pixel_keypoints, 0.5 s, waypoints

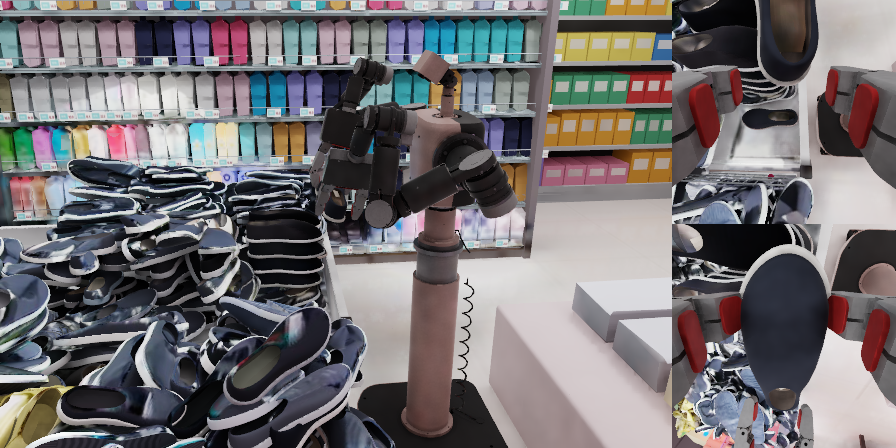R -21 -115 1979, -24 97 10, 95 21 23, 69. L 2 -38 1783, -20 53 82, 98 15 14, 95. Camera 1015, 0 -94 -34

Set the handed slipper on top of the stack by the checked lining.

R496402507482452515493456504 L510457502517495501483493495
